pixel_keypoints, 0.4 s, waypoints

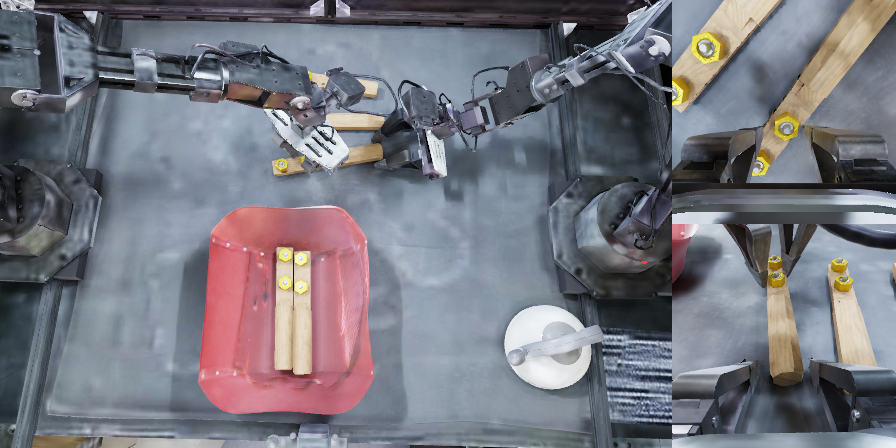R 74 -126 890, -85 24 47, -9 -95 31, 40. L -54 -107 874, 0 29 96, 71 68 -20, 31. Camera 831, 0 -30 -95

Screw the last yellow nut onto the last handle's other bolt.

R608358500545413501541370499 L464355495474411499466399492
